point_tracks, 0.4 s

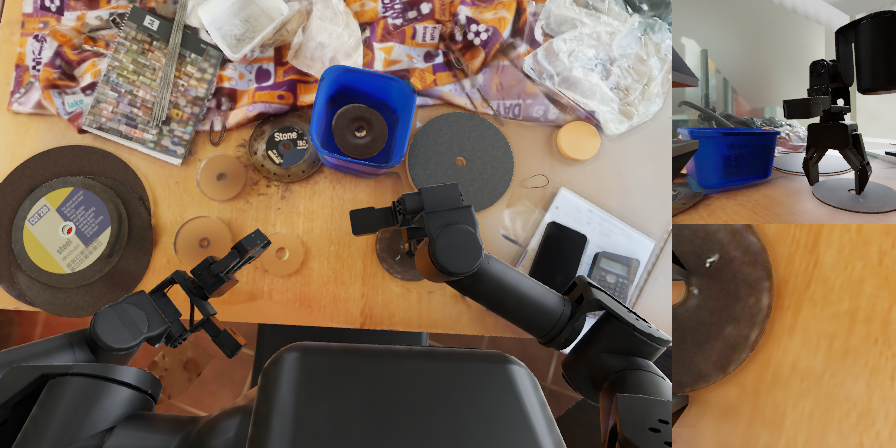R 151 13 856, 1 22 98, -15 -96 22, 80. L -134 30 714, 76 -64 11, 0 17 99, 41. Camera 849, 0 -17 -99
0: (418.3, 216.7, 0.739)
1: (412.0, 253.5, 0.845)
2: (403.0, 207.6, 0.867)
10: (205.3, 285.4, 0.701)
11: (262.8, 243.1, 0.744)
12: (256.4, 238.6, 0.684)

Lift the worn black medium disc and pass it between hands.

0: (423.8, 248.1, 0.731)
1: (417.0, 281.5, 0.837)
2: (407.8, 234.7, 0.860)
10: (205.3, 285.4, 0.701)
11: (262.8, 243.1, 0.743)
12: (256.5, 238.6, 0.684)
